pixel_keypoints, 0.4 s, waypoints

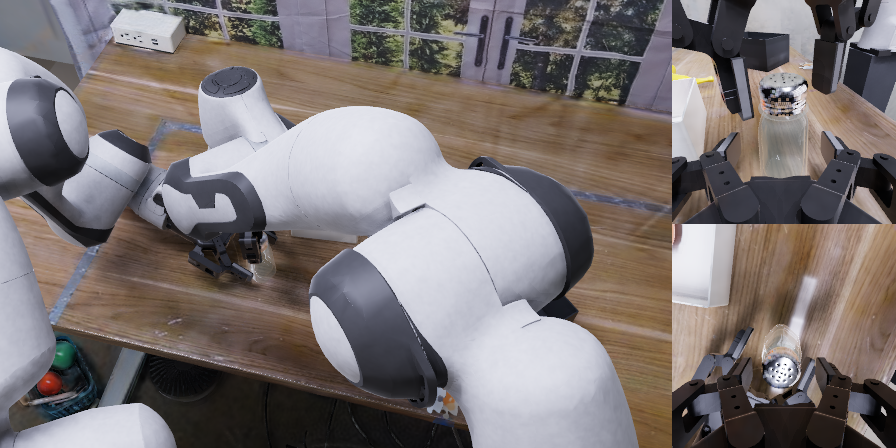R -127 24 1105, 0 60 80, 4 80 -60, 57. L -127 53 1155, 86 51 -1, -44 73 -52, 71. Camera 1003, 0 -59 -80

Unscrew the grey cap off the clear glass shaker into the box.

R412451503420510491419537513 L362493498416566509430536489
